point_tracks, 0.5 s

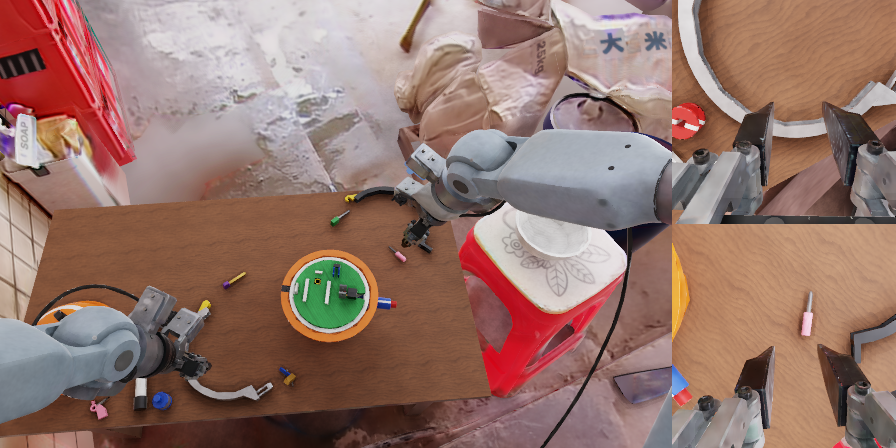R 148 31 920, -21 41 89, 63 -64 44, 30. L -247 255 827, 16 36 92, 91 31 -28, 31. Camera 1381, 0 -50 -87
0: (432.3, 214.2, 0.813)
1: (402.0, 247.6, 0.909)
2: (415.7, 231.5, 0.931)
10: (168.0, 357.4, 0.717)
11: (212.6, 368.9, 0.820)
12: (189.5, 357.7, 0.835)

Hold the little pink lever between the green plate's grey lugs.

0: (426.2, 217.2, 0.866)
1: (400.8, 251.3, 0.960)
2: (416.1, 238.4, 0.980)
10: (145.0, 365.8, 0.730)
11: (188.2, 372.9, 0.838)
12: (161.4, 369.8, 0.844)
